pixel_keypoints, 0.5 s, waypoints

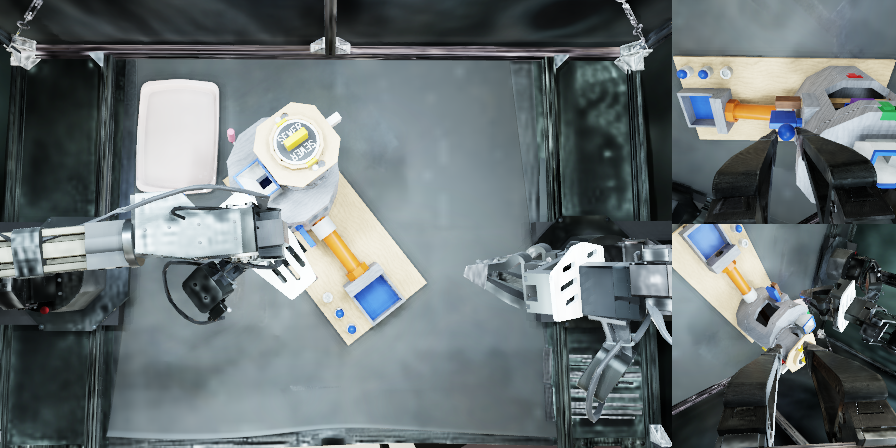R 161 53 494, -70 7 71, -70 11 -70, 17. L -76 33 651, 4 12 99, -66 -74 12, 14. Camera 846, 2 -10 -99

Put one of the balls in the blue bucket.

R763572500652566503634576497 L401403455414426462424440466
